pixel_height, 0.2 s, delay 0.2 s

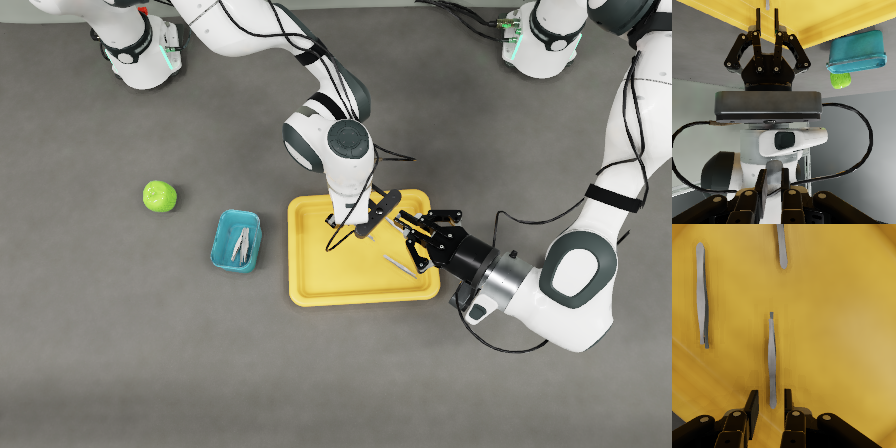R -9 1022 391, 0 100 0, -68 0 -73, 25. L 88 799 297, -78 18 60, -61 0 -79, 16. Camera 1053, -4 94 34, 100 4 0

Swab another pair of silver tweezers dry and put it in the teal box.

R350218017500500500499 L403220255500500500484
